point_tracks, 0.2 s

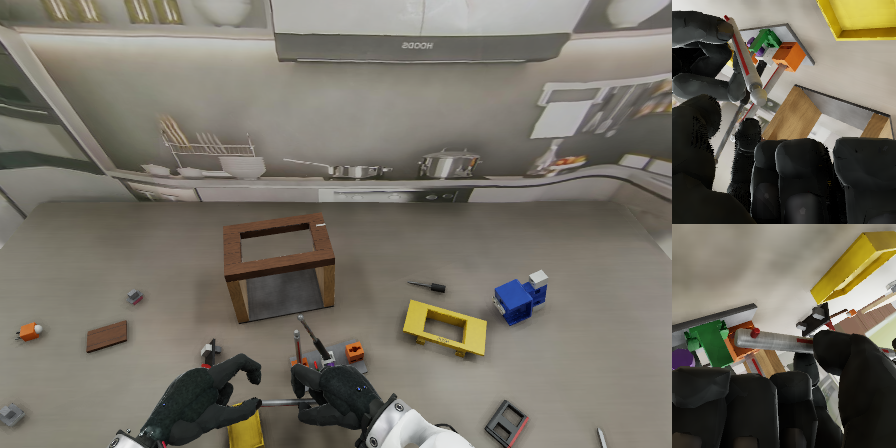R -62 280 613, -91 39 14, 16 64 -75, 7, tips -11 -140 172, -14 -160 172, -15 -132 119, 0 -126 108, 13 -127 98. L -118 243 565, 97 7 24, -15 -60 79, 21, tips -8 140 187, -8 170 181, -9 142 118, 2 139 106, 16 129 87. Camera 694, 1 -72 -69
0: (366.4, 374.6, 0.597)
1: (296.3, 391.4, 0.623)
2: (297.7, 408.0, 0.603)
3: (-0.011, -0.140, 0.172)
4: (-0.014, -0.160, 0.172)
5: (-0.015, -0.132, 0.119)
6: (0.000, -0.126, 0.108)
7: (0.013, -0.127, 0.098)
10: (168.0, 392.0, 0.536)
11: (255.8, 376.8, 0.581)
12: (255.4, 402.7, 0.550)
13: (-0.008, 0.140, 0.187)
14: (-0.008, 0.170, 0.181)
15: (-0.009, 0.142, 0.118)
16: (0.002, 0.139, 0.106)
17: (0.016, 0.129, 0.087)

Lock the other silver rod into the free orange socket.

0: (366.4, 374.5, 0.597)
1: (296.4, 393.4, 0.621)
2: (297.5, 405.8, 0.606)
3: (-0.012, -0.140, 0.172)
10: (172.6, 395.4, 0.544)
11: (259.0, 381.1, 0.588)
12: (258.2, 408.5, 0.556)
